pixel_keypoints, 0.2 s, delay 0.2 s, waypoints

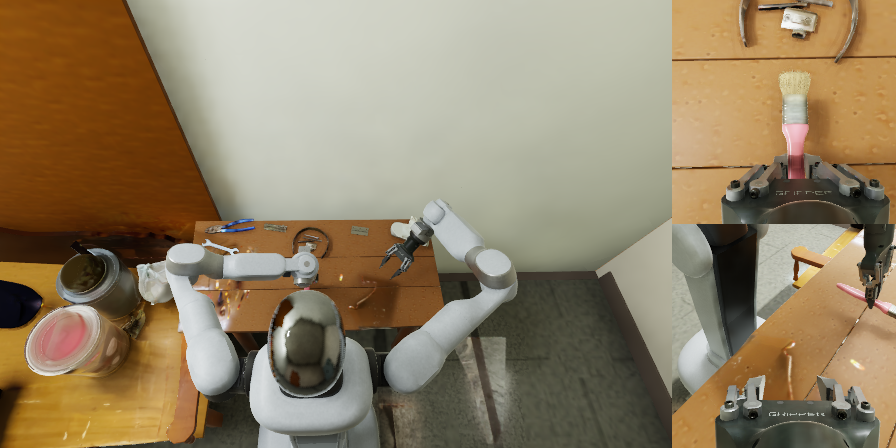R 189 182 1373, -58 74 35, -60 -67 43, 56. L -115 230 1456, -3 30 95, 100 0 3, 18. Camera 1391, 2 -54 -84

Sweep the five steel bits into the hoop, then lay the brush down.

R570538499556582502544563498 L470580500474588499469588500
